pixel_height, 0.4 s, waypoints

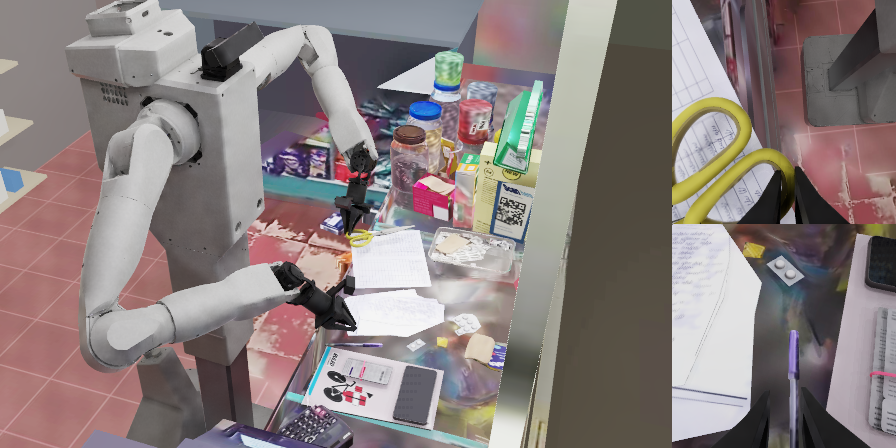R 39 1221 1342, 75 66 -2, -1 -2 -100, 19. L 36 1237 1770, -21 87 -44, -90 0 43, 8. Base. Head 0 59. Camera 1284, 0 56 83, 100 0 0

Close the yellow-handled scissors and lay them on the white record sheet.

R353328059502508498501 L348234030501500500492 B500500500
